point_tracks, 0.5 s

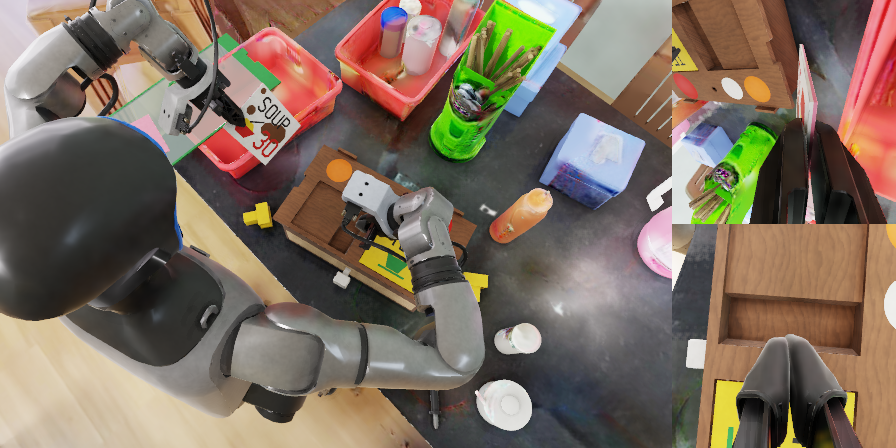R 41 2 729, -52 11 84, 45 -81 38, 0. L -157 -167 697, 46 45 77, -58 -50 64, 3. Camera 809, -1 -35 -94
0: (407.3, 216.5, 0.628)
1: (357.8, 230.1, 0.725)
2: (362.9, 220.6, 0.733)
10: (185.3, 67.1, 0.605)
11: (236.3, 118.5, 0.705)
12: (242.4, 123.4, 0.690)

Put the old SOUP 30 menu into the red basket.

0: (409.8, 210.3, 0.619)
1: (359.6, 222.5, 0.718)
2: (364.7, 212.8, 0.725)
10: (171.7, 49.8, 0.598)
11: (220.3, 95.9, 0.708)
12: (226.4, 101.7, 0.698)
